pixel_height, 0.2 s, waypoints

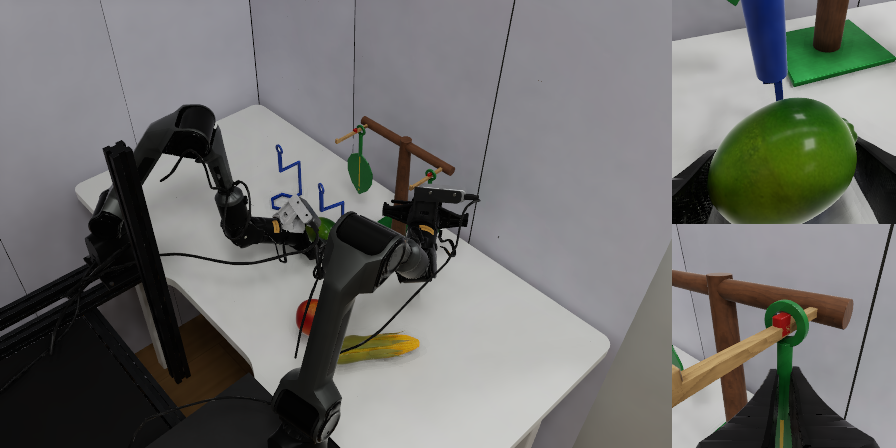R 185 856 1022, 21 6 98, 98 0 -21, 8. L -36 1048 1104, 77 48 43, 49 -1 -87, 88. Camera 1080, 0 68 74, 100 0 0

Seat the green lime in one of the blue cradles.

R429193225500500500492 L323233033501501500468
